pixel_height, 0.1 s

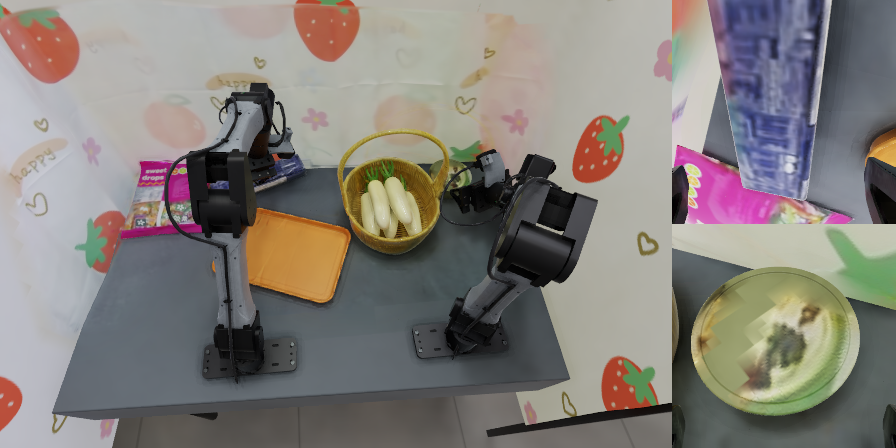R 328 764 590, -34 60 72, 91 2 42, 97. L -235 744 647, -28 95 16, 42 27 -86, 88. Camera 841, -2 85 53, 100 2 0

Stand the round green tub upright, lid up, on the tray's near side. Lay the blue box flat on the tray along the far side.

R468186075503499500501 L253167097500500500501
